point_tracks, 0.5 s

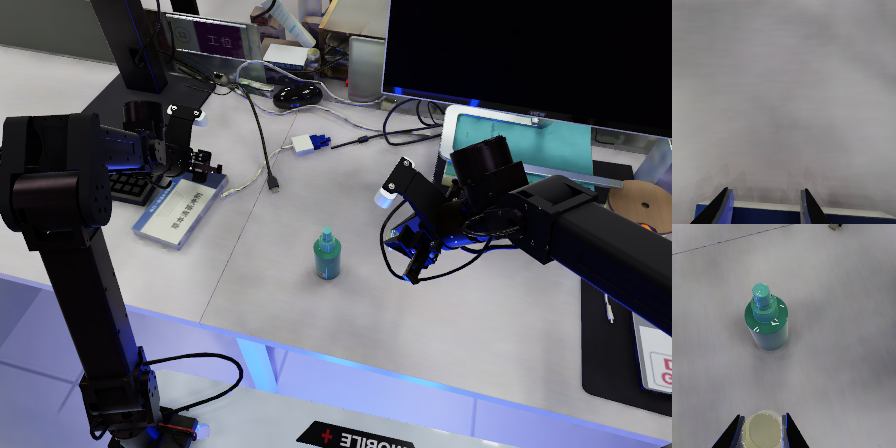R 85 19 685, -62 17 77, 48 -70 53, 20. L -277 -120 962, 21 -6 98, 95 24 -19, 34. Camera 725, 0 -60 -80
0: (463.7, 223.6, 0.593)
1: (389.2, 247.5, 0.675)
2: (400.7, 227.9, 0.696)
10: (165.1, 160.2, 0.845)
11: (210.2, 167.4, 0.957)
12: (186.4, 161.7, 0.967)

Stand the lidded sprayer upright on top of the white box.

0: (463.7, 223.6, 0.593)
1: (392.1, 242.4, 0.680)
2: (397.9, 232.5, 0.691)
10: (156.6, 167.7, 0.784)
11: (212.7, 176.8, 0.890)
12: (184.0, 168.2, 0.908)
